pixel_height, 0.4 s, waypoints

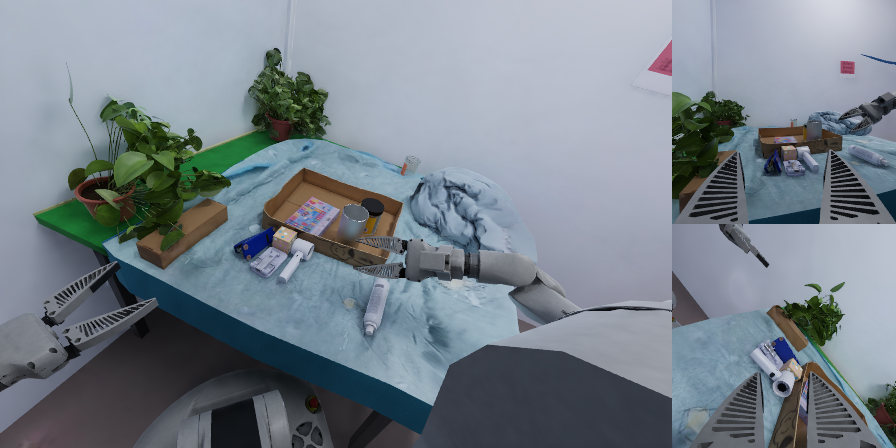R 162 470 491, -89 35 29, -4 -71 71, 60. L -285 464 315, 55 -5 83, 83 -1 -56, 110. Base. Head -24 41. Camera 632, 13 61 78, 98 -20 0

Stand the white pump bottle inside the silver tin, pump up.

R366268148524493477501 L126284171497500503500 B500500500 E500500
